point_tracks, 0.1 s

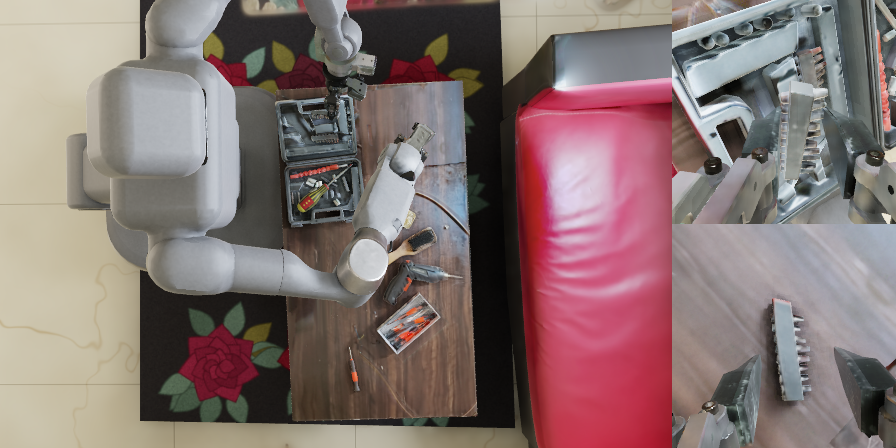R 210 -214 1940, 20 -25 95, 82 57 -2, 47. L -10 -291 1900, -7 44 89, -18 88 -45, 25. Camera 1992, -3 0 -100
0: (409.2, 151.7, 1.826)
1: (403.7, 137.7, 1.941)
2: (424.1, 151.8, 1.939)
10: (335.1, 85.9, 1.793)
11: (330.6, 120.7, 1.890)
12: (333.7, 107.0, 1.910)

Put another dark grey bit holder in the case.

0: (409.2, 151.8, 1.826)
1: (403.5, 137.7, 1.941)
2: (424.3, 152.0, 1.939)
10: (334.8, 86.9, 1.792)
11: (331.2, 117.9, 1.895)
12: (332.6, 111.8, 1.904)
